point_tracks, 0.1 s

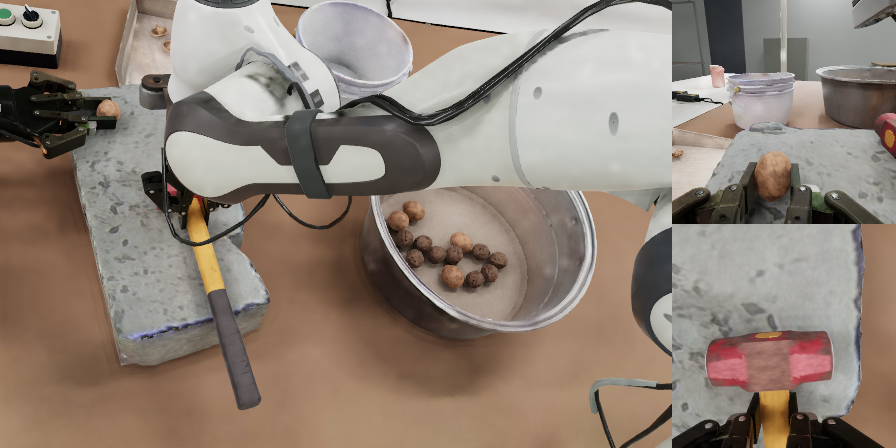R -190 -9 829, -25 58 78, 91 -13 39, 25. L -328 -157 880, 85 -10 51, 34 84 -41, 30. Camera 847, 25 -50 -83
0: (201.3, 157.9, 0.736)
1: (176.9, 219.2, 0.821)
2: (210.7, 214.9, 0.838)
10: (9.4, 114.0, 0.819)
11: (107.9, 127.2, 0.870)
12: (101.1, 99.8, 0.890)

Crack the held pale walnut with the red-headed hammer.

0: (204.6, 155.7, 0.743)
1: (190.7, 211.9, 0.836)
2: (205.4, 209.6, 0.844)
10: (7.7, 117.2, 0.823)
11: (103.4, 122.4, 0.882)
12: (100.6, 111.5, 0.890)
